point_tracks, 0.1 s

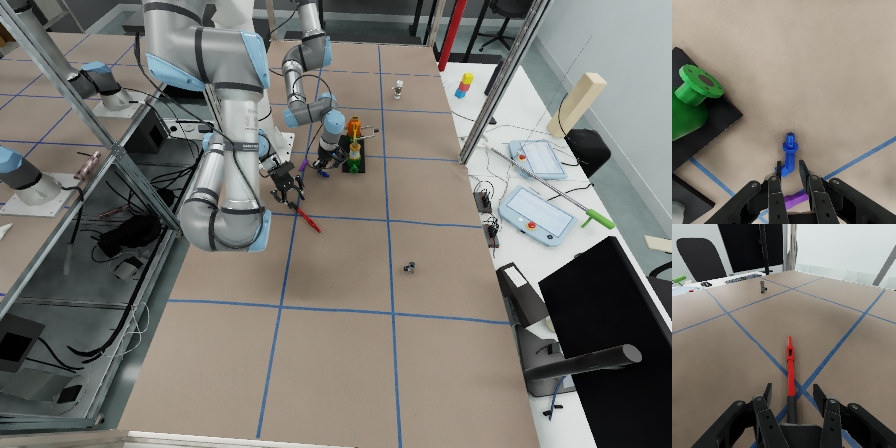R -167 -89 1215, 47 83 30, -75 55 -37, 66. L -68 -262 1352, -21 41 89, -63 63 -45, 30. Camera 1009, 1 -56 -83
0: (281.8, 178.3, 1.179)
1: (304.6, 197.8, 1.231)
2: (288.5, 208.5, 1.199)
10: (326.0, 152.3, 1.245)
11: (318.1, 171.4, 1.341)
12: (324.9, 165.6, 1.363)

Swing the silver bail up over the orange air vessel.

0: (281.7, 178.3, 1.179)
1: (304.5, 197.8, 1.231)
2: (288.5, 208.4, 1.200)
10: (326.8, 148.9, 1.225)
11: (318.7, 168.6, 1.320)
12: (325.6, 162.8, 1.343)
